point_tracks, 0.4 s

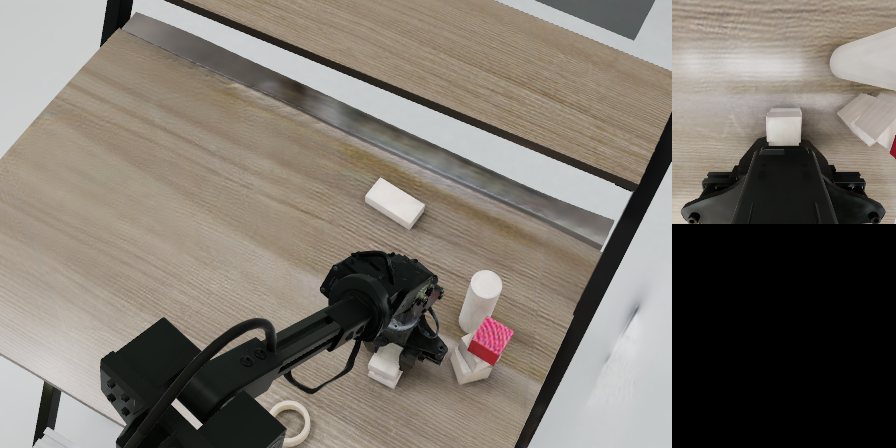R 55 121 853, 1 47 88, 88 41 -23, 28. Camera 841, 0 -48 -88
0: (399.3, 299.6, 0.747)
1: (370.9, 337.5, 0.859)
2: (415.1, 359.4, 0.847)

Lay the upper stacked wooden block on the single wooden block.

0: (392.1, 268.3, 0.735)
1: (376.7, 317.9, 0.843)
2: (395.3, 327.0, 0.838)
